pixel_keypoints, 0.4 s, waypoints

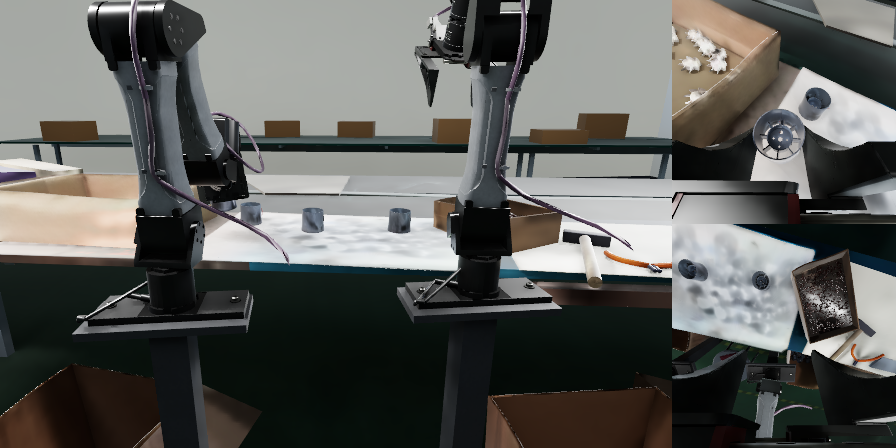R 233 -253 826, -6 72 69, 99 -4 13, 87. L -263 -63 941, -32 -2 95, 93 -18 31, 54. Camera 286, 0 -96 -27

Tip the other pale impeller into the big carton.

R631222500589314500639314500 L394497506405495504377499509
